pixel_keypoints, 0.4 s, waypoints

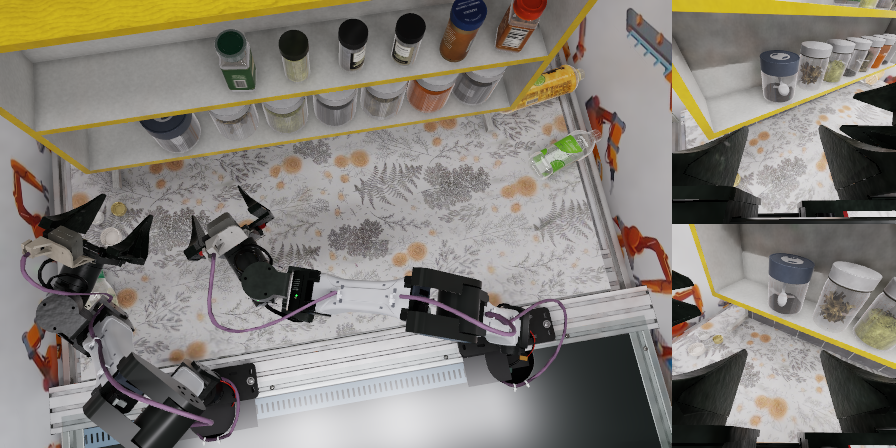R -211 -32 951, -55 -83 13, 83 -55 -1, 94. L -370 -24 922, 39 -92 9, 91 37 -15, 94. Camera 1130, 0 -22 -98

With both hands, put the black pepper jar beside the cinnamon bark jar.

done
